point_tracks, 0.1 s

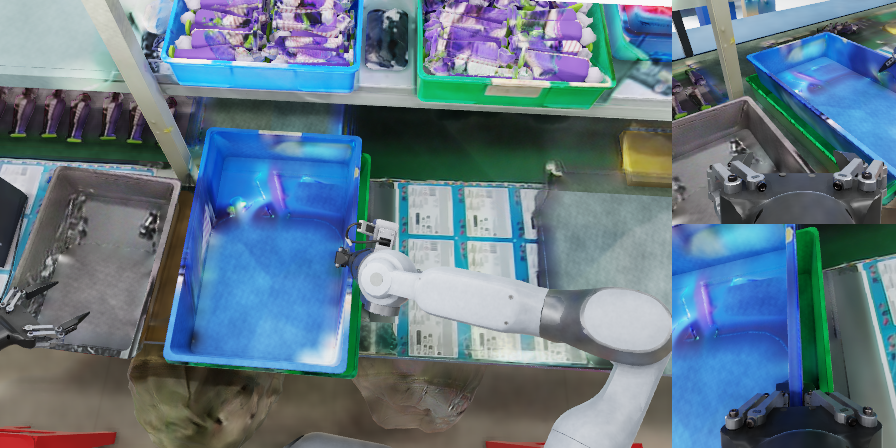R 23 62 1184, -20 -9 98, 96 17 21, 11. L -484 136 1003, 52 -34 78, 77 57 -27, 90. Camera 1227, 0 -41 -91
0: (360.1, 261.7, 1.067)
1: (339.5, 251.5, 1.181)
2: (353.5, 253.9, 1.188)
10: (6.6, 330.7, 0.910)
11: (91.3, 316.9, 0.989)
12: (52.6, 280.3, 1.018)

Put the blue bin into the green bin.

0: (360.0, 267.4, 1.095)
1: (342.5, 258.6, 1.210)
2: (351.1, 260.1, 1.214)
